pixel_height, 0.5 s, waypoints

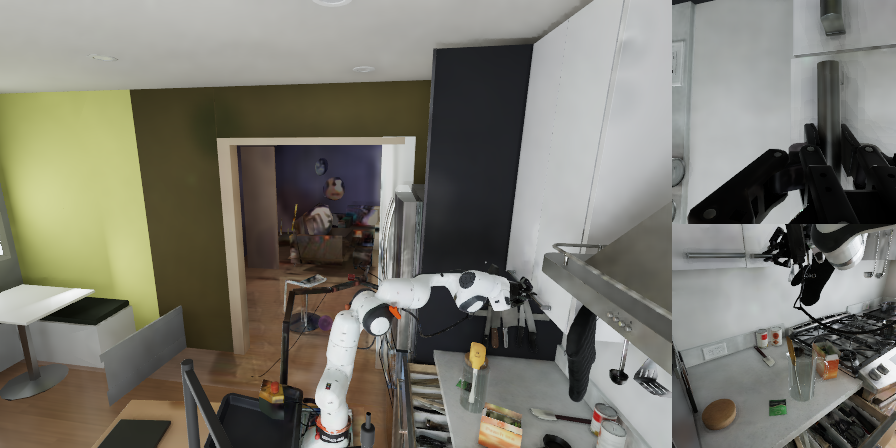R 797 583 1235, 91 32 28, 34 -94 -5, 20. Camera 1117, 0 22 97, 100 0 0

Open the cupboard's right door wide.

R517296535491492500480
